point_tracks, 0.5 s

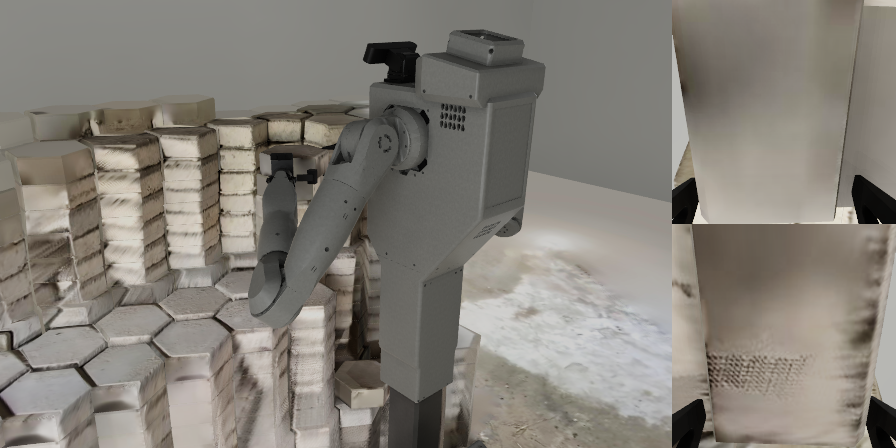R -33 -208 1966, -97 -6 23, -3 -94 -35, 90. L -165 -166 1854, -5 -30 95, 1 96 30, 88. Camera 1836, 0 -94 -34
0: (361.4, 162.6, 1.938)
1: (326.6, 177.4, 1.985)
2: (325.4, 145.3, 1.947)
10: (282.3, 179.5, 1.740)
11: (284.2, 187.8, 1.870)
12: (282.9, 153.9, 1.838)

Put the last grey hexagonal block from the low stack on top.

0: (367.3, 162.6, 1.934)
1: (331.9, 177.1, 1.979)
2: (331.4, 144.7, 1.942)
10: (281.8, 180.9, 1.721)
11: (283.2, 188.8, 1.851)
12: (282.3, 154.1, 1.817)
